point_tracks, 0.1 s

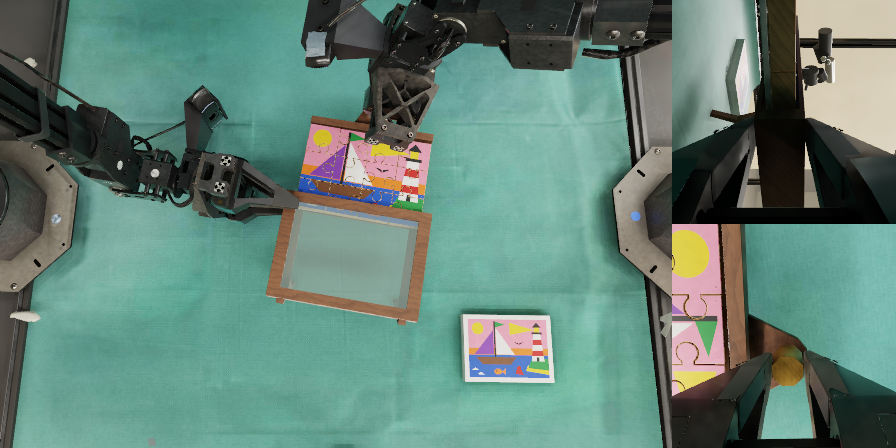R 47 -147 607, -28 17 94, 16 -96 22, 16. L -55 -25 597, 98 18 -3, 1 -19 -98, 24. Camera 664, 0 -19 -98
0: (416.8, 57.9, 0.494)
1: (372.2, 118.4, 0.603)
2: (376.3, 92.1, 0.611)
10: (194.6, 185.7, 0.600)
11: (289.1, 199.0, 0.576)
12: (292.0, 207.6, 0.619)

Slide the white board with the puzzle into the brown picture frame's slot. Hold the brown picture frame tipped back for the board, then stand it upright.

0: (415.6, 64.5, 0.495)
1: (372.2, 118.6, 0.605)
2: (374.7, 104.1, 0.610)
10: (194.5, 185.8, 0.600)
11: (289.9, 201.6, 0.588)
12: (291.3, 205.5, 0.607)
